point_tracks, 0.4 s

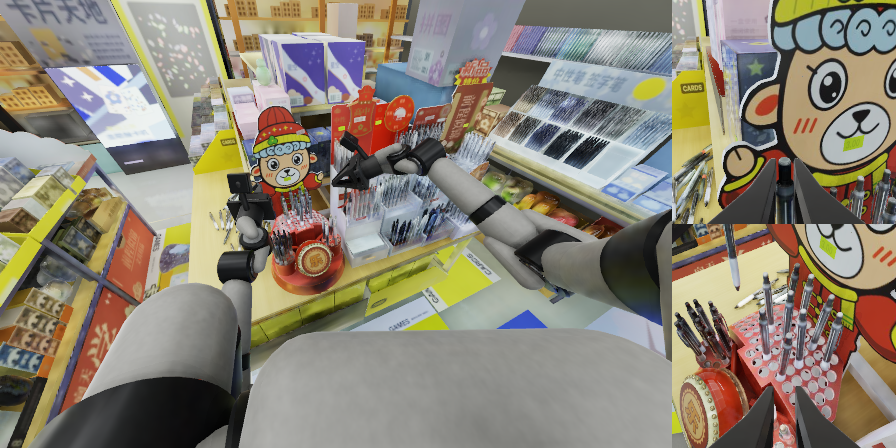R 0 -119 608, -85 29 43, 13 -69 71, 11. L -211 -97 575, -7 -75 66, 100 -5 5, 9. Base. Camera 676, 2 -71 -71
0: (375.0, 165.4, 0.556)
1: (335.3, 185.4, 0.597)
2: (336.7, 179.5, 0.619)
10: (249.5, 221.0, 0.496)
11: (263.7, 188.1, 0.576)
12: (252.9, 188.5, 0.574)
base: (0.000, 0.000, 0.000)

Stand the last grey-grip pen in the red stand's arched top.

0: (375.1, 165.4, 0.556)
1: (335.4, 185.5, 0.597)
2: (336.7, 179.5, 0.619)
10: (266.7, 218.7, 0.496)
11: (276.8, 185.7, 0.574)
12: (269.3, 185.8, 0.573)
